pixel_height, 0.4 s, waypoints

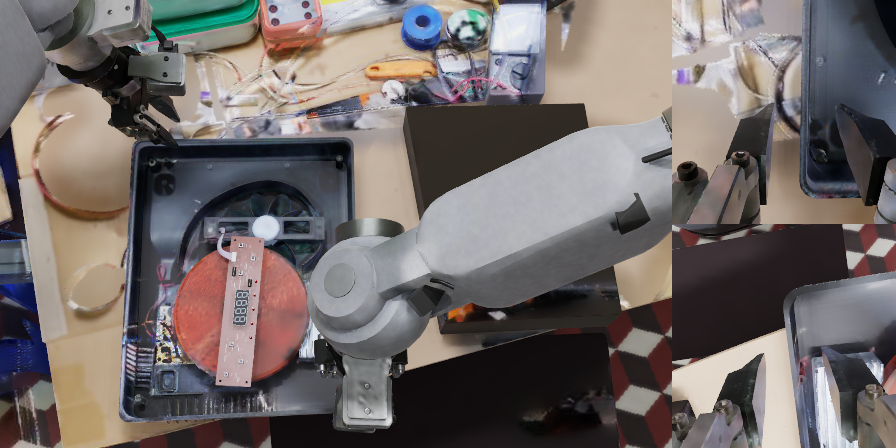R 24 942 192, -1 100 0, -100 -1 -1, 34. L -201 941 493, 31 95 1, 0 0 -100, 34. Camera 1028, 0 93 36, 100 0 0

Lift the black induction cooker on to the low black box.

R357385029499500499490 L180151030500500500490
